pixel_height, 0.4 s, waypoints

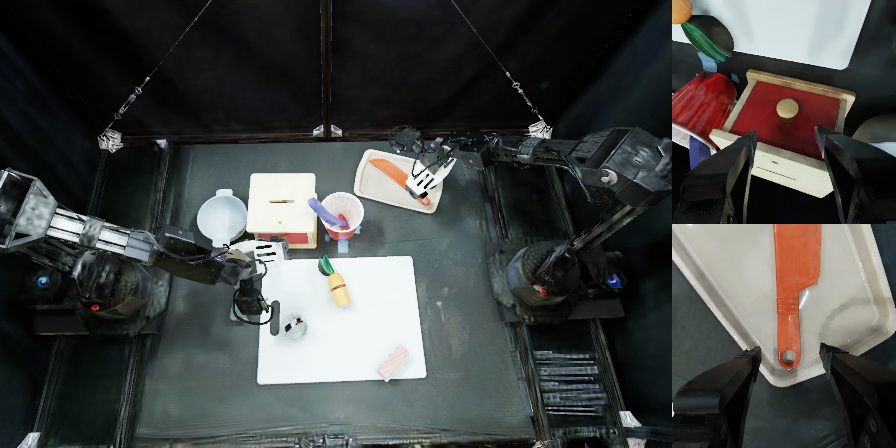R 227 874 489, -10 99 10, 70 0 71, 50. L -125 818 310, 33 83 45, -93 37 1, 50. Camera 919, 1 91 41, 100 -1 0

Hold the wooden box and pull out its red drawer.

R370173140504509503501 L274246100500500500499
